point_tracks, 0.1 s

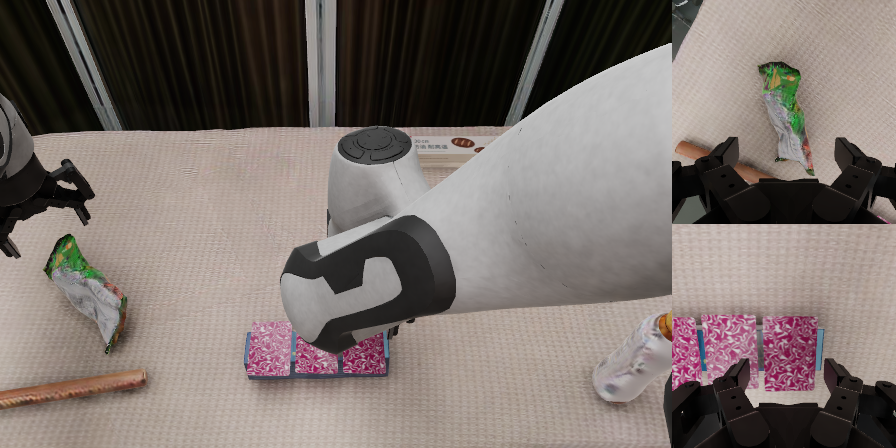R 35 142 788, 0 66 75, 100 -1 1, 67. L -381 14 778, 0 58 81, 82 -46 33, 85. Camera 821, 0 -58 -82
0: (365.3, 276.5, 0.698)
1: (329.6, 329.9, 0.788)
2: (393.8, 329.2, 0.789)
10: (8.3, 175.9, 0.680)
11: (87.5, 216.2, 0.795)
12: (9.8, 253.2, 0.761)

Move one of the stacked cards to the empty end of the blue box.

0: (331.8, 263.1, 0.648)
1: (297.8, 315.9, 0.743)
2: (365.9, 315.2, 0.744)
10: (8.2, 175.8, 0.680)
11: (87.4, 216.1, 0.795)
12: (9.7, 253.2, 0.761)
